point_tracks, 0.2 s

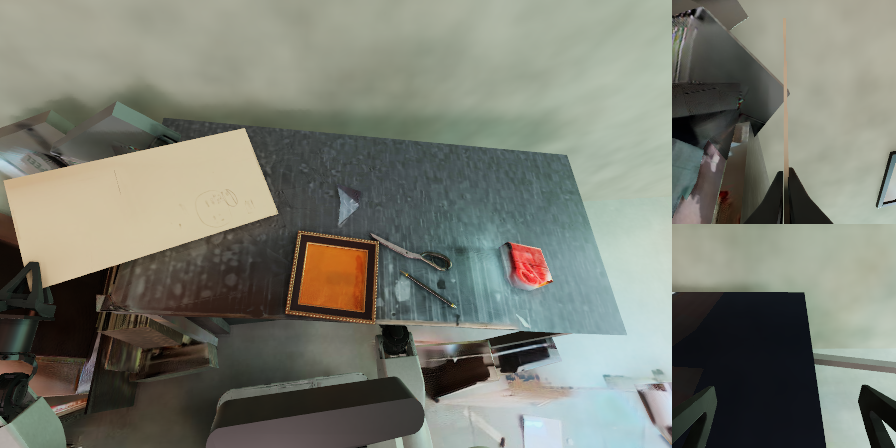R 117 149 1016, -14 -68 72, 99 -5 15, 89. L -554 81 629, 4 -95 30, 26 -29 -92, 3. Camera 726, 12 -42 -90
0: (385.5, 309.0, 0.929)
1: (357.6, 275.6, 1.007)
2: (393.2, 273.0, 1.024)
10: (13.1, 337.2, 0.592)
11: (30.7, 267.3, 0.618)
12: (37.6, 269.4, 0.639)

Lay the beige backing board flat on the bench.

10: (33.0, 329.5, 0.611)
11: (51.7, 262.5, 0.640)
12: (57.5, 264.5, 0.659)
